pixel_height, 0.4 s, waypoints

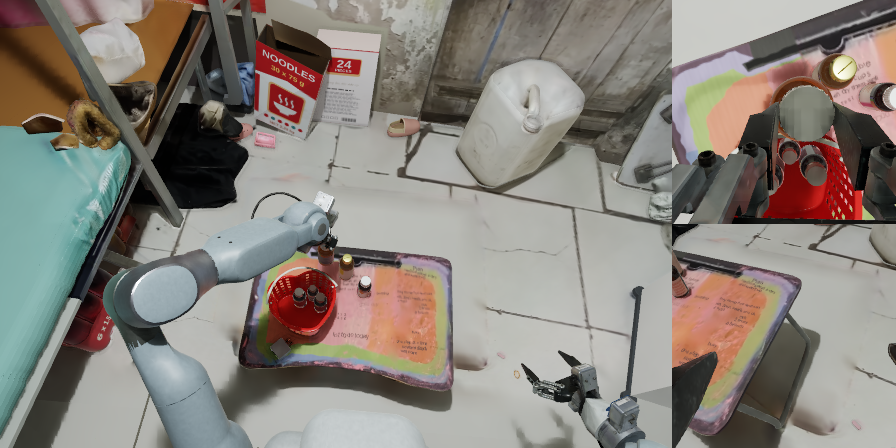R 517 1015 207, -25 57 78, 95 1 30, 101. L -7 1041 525, 14 94 31, 91 0 -42, 31. Camera 1304, 2 87 49, 100 -2 0

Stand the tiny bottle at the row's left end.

L366284252500526500485
